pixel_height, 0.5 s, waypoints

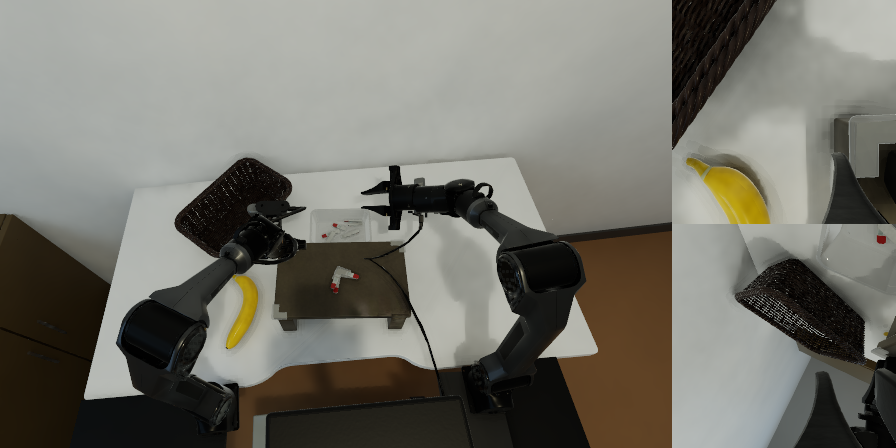R 63 727 512, -81 50 31, -2 50 -86, 29. L -153 807 422, -1 95 32, 100 0 1, 25. Camera 924, -1 85 52, 100 2 0

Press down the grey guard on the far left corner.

R368200197500500500501 L280248135501500500501
